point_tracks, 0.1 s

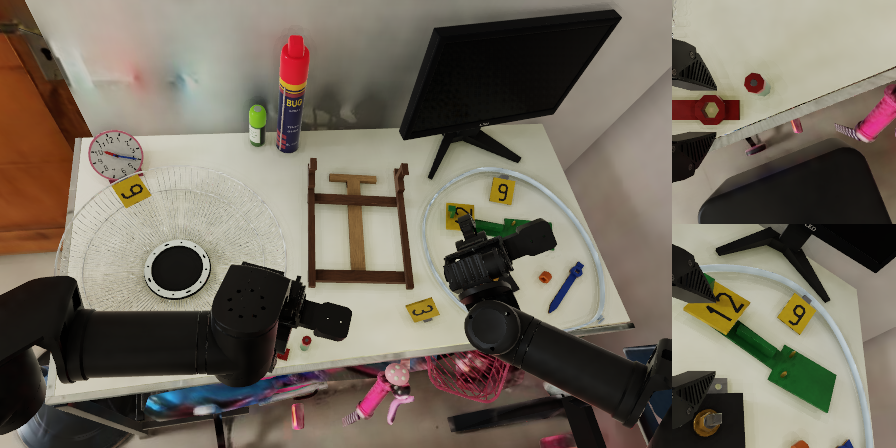R 288 34 957, 25 -18 95, 43 90 6, 66. L -114 224 842, -13 49 86, -23 83 -50, 40. Camera 893, 14 -46 -87
0: (478.4, 254.7, 0.843)
1: (467.2, 221.5, 0.954)
2: (484.5, 259.0, 0.960)
10: (274.7, 327.9, 0.739)
11: (268.3, 363.7, 0.827)
12: (278.1, 331.4, 0.858)

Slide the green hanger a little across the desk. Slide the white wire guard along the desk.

0: (477.7, 243.1, 0.845)
1: (462.4, 208.6, 0.957)
2: (487.1, 252.2, 0.961)
10: (269.2, 319.1, 0.716)
11: (264.9, 356.2, 0.805)
12: (273.1, 326.9, 0.833)
